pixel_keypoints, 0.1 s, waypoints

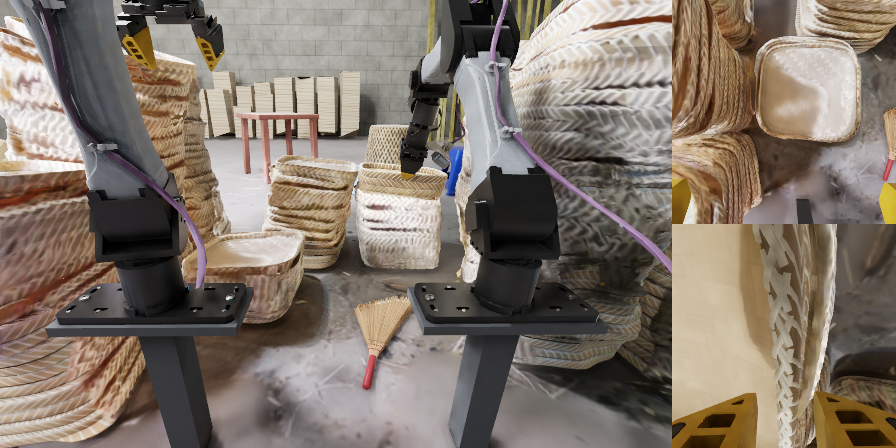R 192 -141 829, -15 79 59, -13 57 -81, 24. L -263 -276 512, -2 66 75, 100 2 1, 93. Camera 485, 1 -93 -37

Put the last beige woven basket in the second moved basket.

R583360500569418503569430495 L315132500381260500312258500
